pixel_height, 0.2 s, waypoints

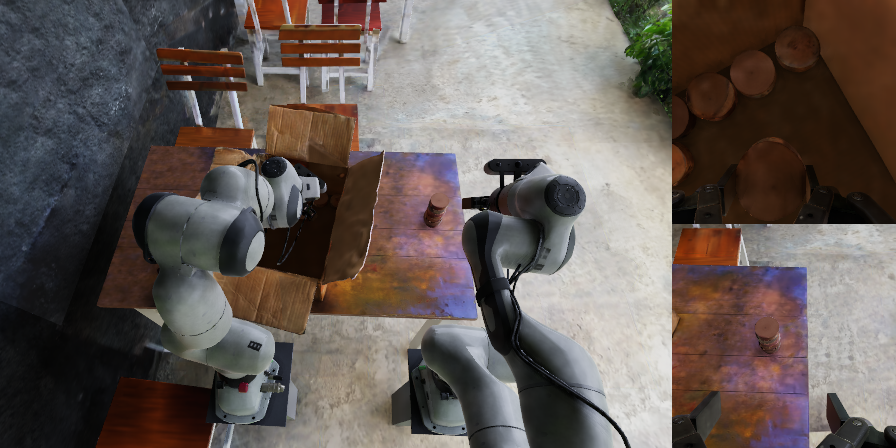R 383 843 527, 3 87 50, 100 -3 -2, 87. L -107 1142 682, 15 97 19, 76 1 -65, 58. Camera 1242, 0 87 49, 100 0 0

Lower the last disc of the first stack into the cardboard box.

L313215069500498500482
